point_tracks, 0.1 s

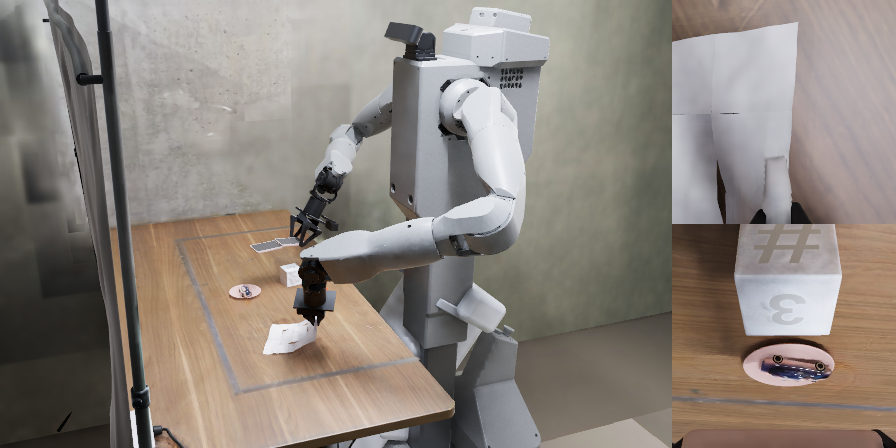R -120 50 2080, -47 88 5, 47 30 -83, 61. L -52 256 1737, 2 74 68, 99 6 -10, 9. Camera 901, 0 -94 -34
0: (315.5, 206.2, 2.073)
1: (292.3, 235.9, 2.113)
2: (303.2, 244.1, 2.046)
10: (314.5, 290.9, 1.656)
11: (321.8, 321.9, 1.736)
12: (310.9, 321.1, 1.739)

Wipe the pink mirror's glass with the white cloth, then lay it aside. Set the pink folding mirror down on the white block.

0: (315.6, 206.3, 2.074)
1: (295.1, 238.0, 2.097)
2: (300.6, 242.1, 2.063)
10: (324.6, 299.3, 1.658)
11: (330.5, 329.8, 1.738)
12: (322.9, 329.3, 1.740)
